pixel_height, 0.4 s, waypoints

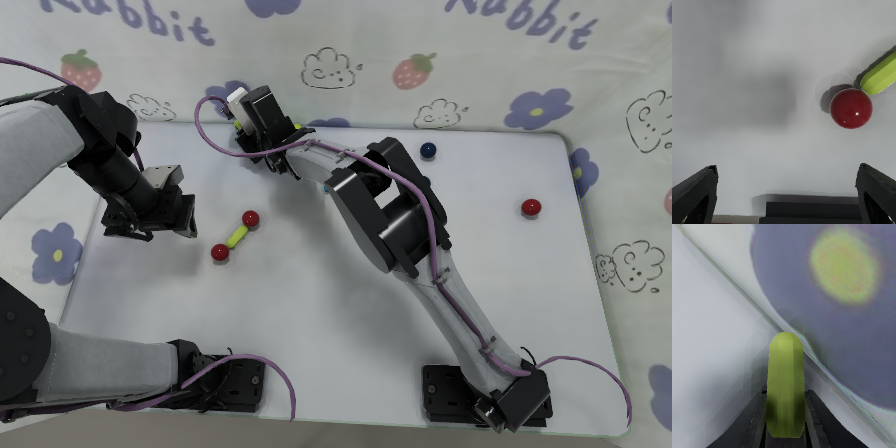R -213 593 433, -59 57 57, 69 0 73, 18. L -299 504 162, 2 98 -22, 100 -1 6, 73. Camera 606, -2 94 33, 100 2 0

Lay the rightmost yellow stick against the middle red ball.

R247132032499501499488 L170233102500500500499
